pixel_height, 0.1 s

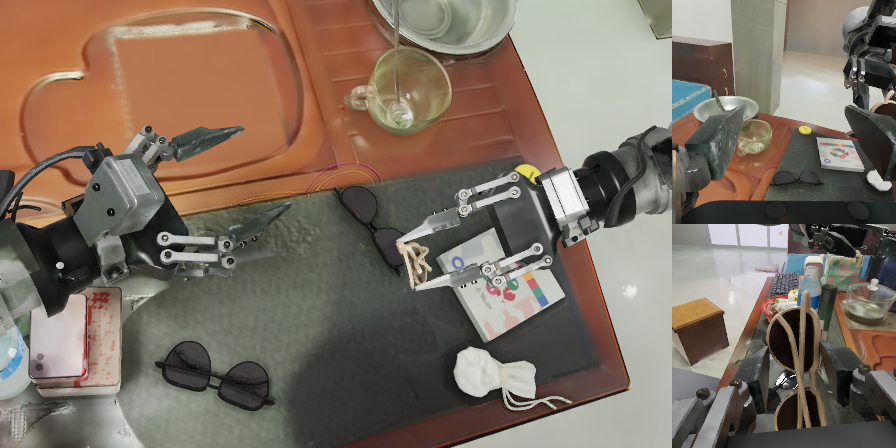R 240 592 194, -88 33 -34, -40 -13 90, 42. L 90 547 246, 84 7 54, 54 -7 -84, 74. Camera 857, 26 91 34, 96 -27 0

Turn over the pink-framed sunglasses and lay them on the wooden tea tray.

R424219309488509521458 L286169314503521497495
